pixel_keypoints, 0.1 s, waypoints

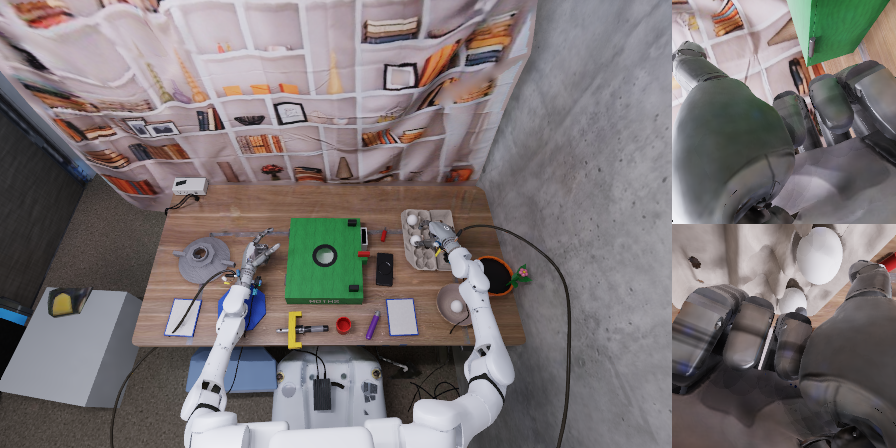R 342 50 1372, -36 28 89, -33 85 -40, 57, tips -56 -130 233, -52 -197 233, -19 -138 132, 1 -142 128, 18 -151 119. L -227 63 1294, 92 -33 18, -33 -49 81, 94, tips -91 113 220, -95 225 217, -42 139 132, -21 145 131, -2 149 119. Camera 1304, 1 -49 -87

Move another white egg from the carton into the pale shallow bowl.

R600510515584509516579537512t500499500i500500500
